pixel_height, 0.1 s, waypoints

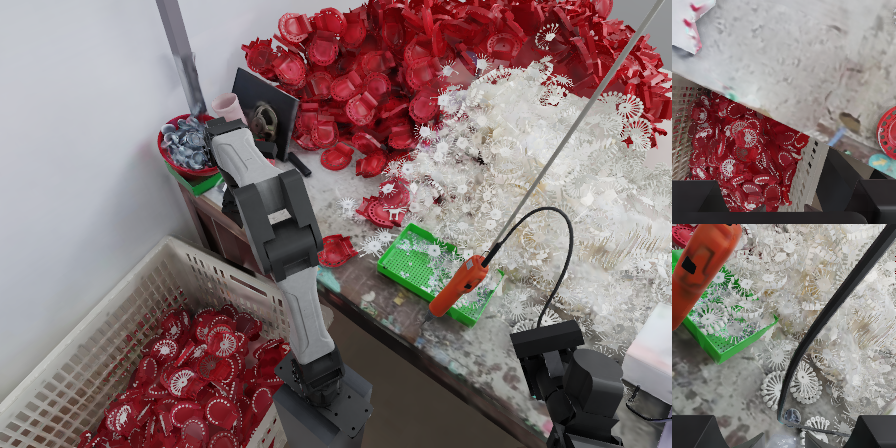R 364 733 288, 16 48 86, 91 -41 6, 35. L -190 745 596, 6 97 22, 97 -1 -22, 33. Camera 1302, 0 78 63, 100 0 0

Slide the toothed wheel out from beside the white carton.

R540352553501499500492 L249226557500499500501
